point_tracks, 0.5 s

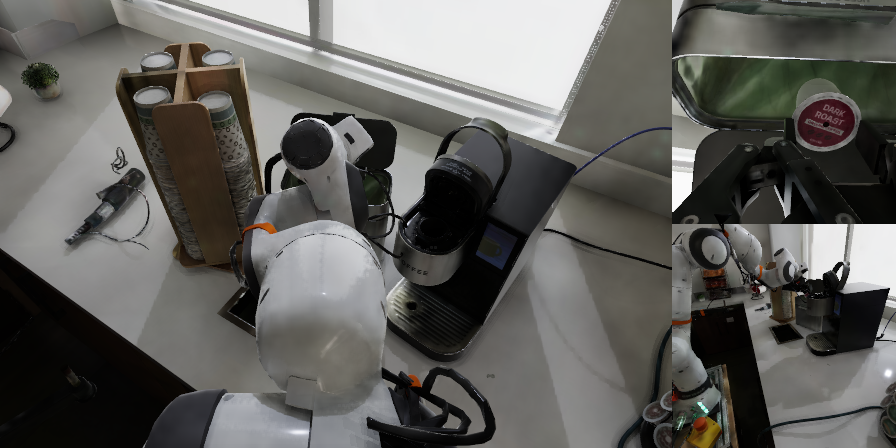R -4 -101 906, 10 1 99, -99 -12 10, 49. Camera 866, 0 -66 -75
0: (327.2, 167.9, 0.786)
1: (350.6, 177.7, 0.902)
2: (318.1, 174.3, 0.909)

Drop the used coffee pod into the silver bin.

0: (327.3, 166.8, 0.786)
1: (347.2, 176.2, 0.902)
2: (321.5, 173.5, 0.908)
